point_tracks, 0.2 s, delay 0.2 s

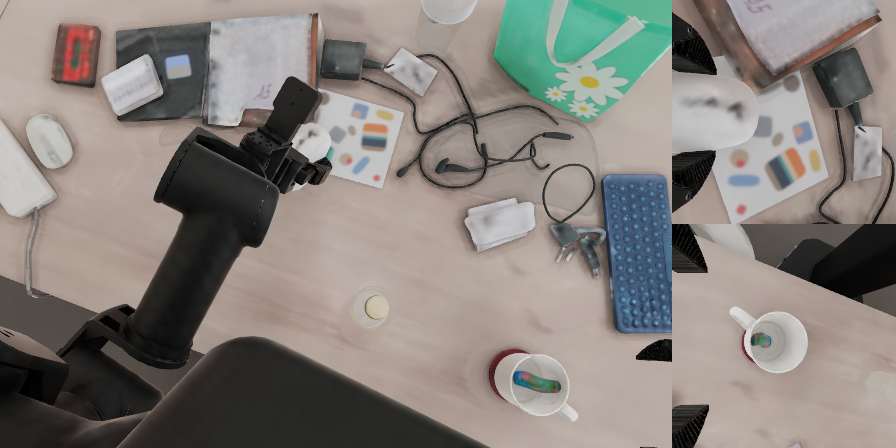R 392 231 710, -35 15 93, 5 -98 18, 105. L -55 -119 908, 26 -23 94, 83 56 -9, 68. Camera 940, 0 -17 -99
0: (731.1, 417.9, 0.599)
1: (639.7, 452.2, 0.699)
2: (635.0, 352.1, 0.721)
10: (277.1, 161.1, 0.795)
11: (324.7, 166.8, 0.904)
12: (281.6, 138.1, 0.912)

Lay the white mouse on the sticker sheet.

0: (731.1, 418.0, 0.599)
1: (639.6, 452.1, 0.699)
2: (634.8, 352.1, 0.721)
10: (297.0, 160.9, 0.814)
11: (331.0, 158.5, 0.924)
12: (308.0, 144.2, 0.928)
